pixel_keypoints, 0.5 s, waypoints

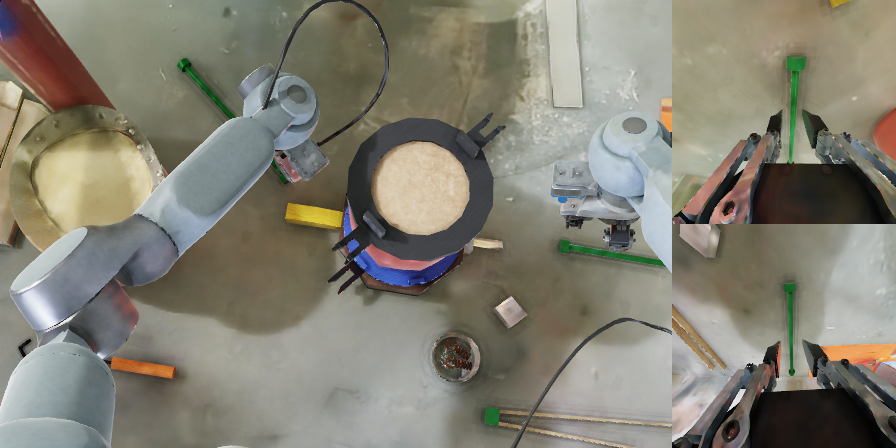R 430 22 1172, 28 35 89, 17 -94 31, 32. L -118 -128 1275, -16 5 99, -75 64 -16, 28. Camera 1247, 0 -23 -97

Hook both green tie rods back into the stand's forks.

R768494558772561548773512550 L435367500417401500441371500
